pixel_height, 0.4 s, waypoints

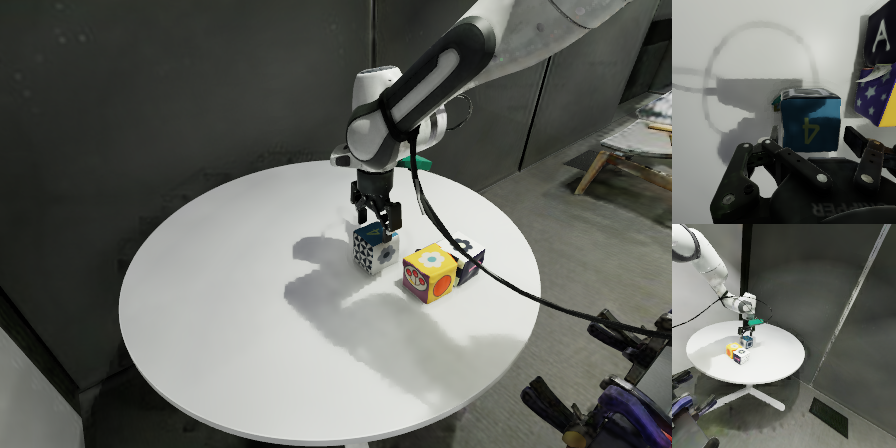R 65 466 648, 0 100 -1, 53 -1 -85, 88. Camera 549, -3 56 83, 100 5 0

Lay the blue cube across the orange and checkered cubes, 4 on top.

R375243053501497500501
